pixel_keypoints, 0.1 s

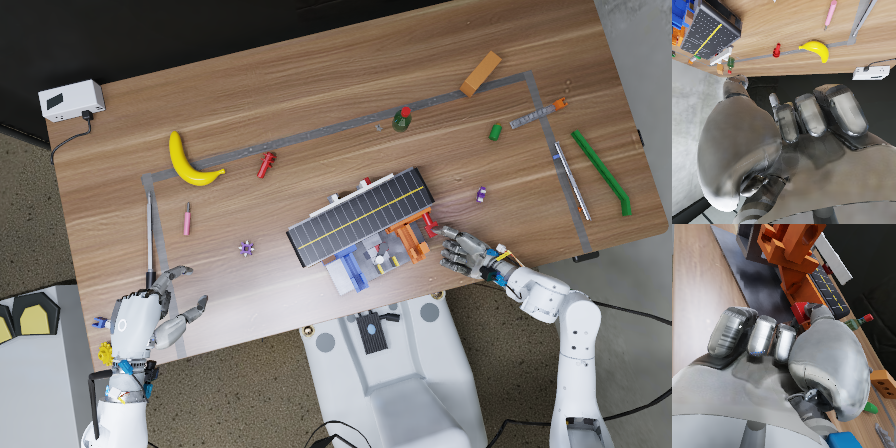R 230 11 1070, -94 -33 -3, 8 -15 -99, 10, tips -57 -154 227, -56 -171 226, -28 -145 132, -7 -147 129, 13 -153 122. L -266 119 854, 45 -31 84, -48 -87 -7, 45, tips -71 140 219, -72 197 221, -33 152 123, -12 154 120, 8 159 113. Camera 1133, 0 -11 -99

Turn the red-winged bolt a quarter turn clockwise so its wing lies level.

R644532500596508495598506505t500500500i500500500 L309640500350569500370618500t500500500i500499500m500500500
